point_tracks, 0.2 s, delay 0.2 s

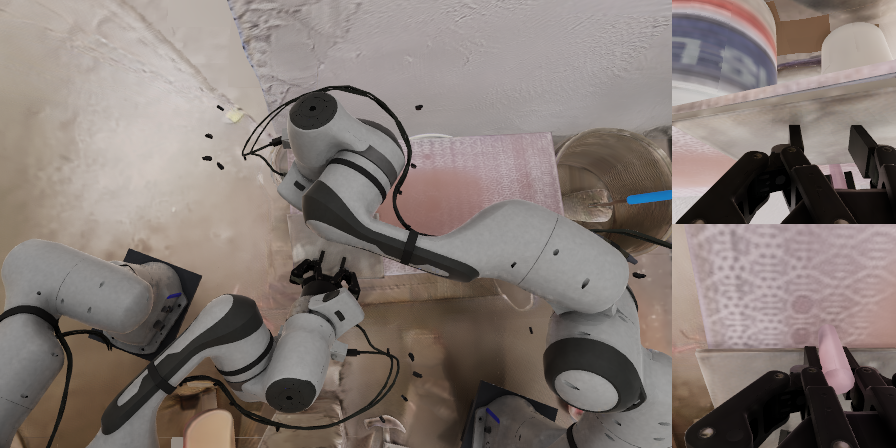R -10 -30 916, 7 37 93, 100 -7 -4, 19. L -8 77 905, 17 -49 86, -96 -28 3, 42. Camera 1242, 4 -18 -98
0: (326.3, 183.7, 0.805)
1: (322.2, 210.5, 0.917)
2: (340.4, 209.1, 0.915)
10: (320.9, 297.3, 0.802)
11: (317.9, 256.8, 0.906)
12: (346.3, 265.1, 0.904)

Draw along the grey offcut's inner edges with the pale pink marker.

0: (307.8, 184.9, 0.814)
1: (308.9, 211.2, 0.925)
2: (318.4, 210.8, 0.925)
10: (320.8, 297.8, 0.804)
11: (317.3, 257.4, 0.907)
12: (345.9, 265.7, 0.906)
